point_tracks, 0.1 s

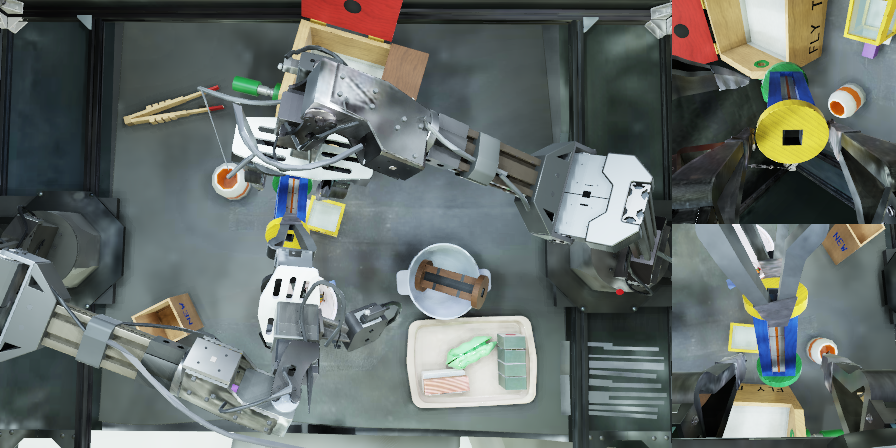R -57 -45 641, -21 29 93, -97 -18 -16, 63. L -61 18 645, -2 -73 68, -19 67 72, 55. Camera 910, 0 -6 -100
0: (305.6, 146.9, 0.530)
1: (323.1, 194.7, 0.648)
2: (257.8, 182.0, 0.635)
10: (282.7, 320.4, 0.563)
11: (284.3, 257.1, 0.672)
12: (291.6, 218.3, 0.618)

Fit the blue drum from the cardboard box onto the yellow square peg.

0: (307.5, 148.3, 0.524)
1: (324.1, 196.0, 0.643)
2: (257.6, 183.3, 0.628)
10: (282.0, 319.7, 0.561)
11: (284.9, 252.7, 0.664)
12: (290.4, 221.8, 0.621)
